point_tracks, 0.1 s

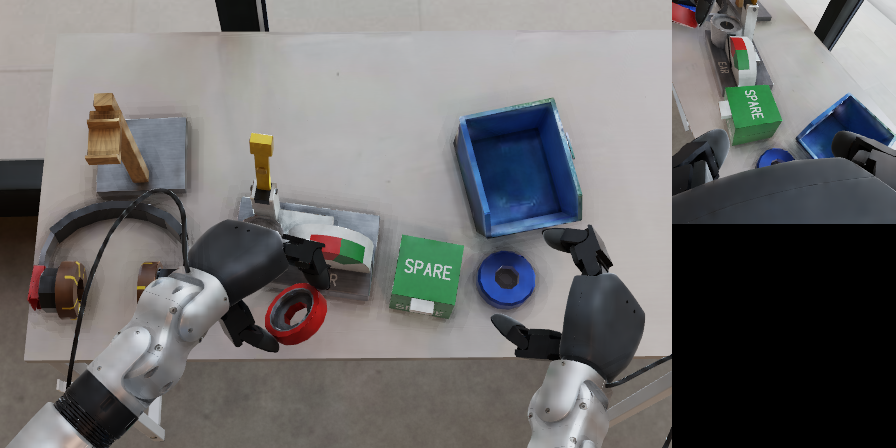R 181 50 922, -61 -37 70, 50 -86 -2, 77, tips -30 41 129, -32 129 127, -56 47 56. L -38 85 941, 50 58 64, 61 -76 22, 61, tips 14 42 127, 14 113 132, 44 34 51. Camera 1029, 0 -34 -94
0: (630.5, 333.4, 0.838)
1: (500.9, 320.6, 0.923)
2: (552.7, 232.3, 0.921)
3: (-0.030, 0.041, 0.129)
4: (-0.032, 0.129, 0.127)
5: (-0.056, 0.047, 0.056)
10: (226.5, 241.3, 0.864)
11: (322.7, 279.8, 0.950)
12: (271.0, 345.5, 0.932)
13: (0.014, 0.042, 0.127)
14: (0.014, 0.113, 0.132)
15: (0.044, 0.034, 0.051)

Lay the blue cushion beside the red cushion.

0: (634.6, 327.6, 0.852)
1: (511.5, 319.4, 0.946)
2: (574.5, 235.5, 0.952)
10: (221.8, 253.1, 0.871)
11: (297.4, 286.9, 0.971)
12: (253.1, 339.7, 0.957)
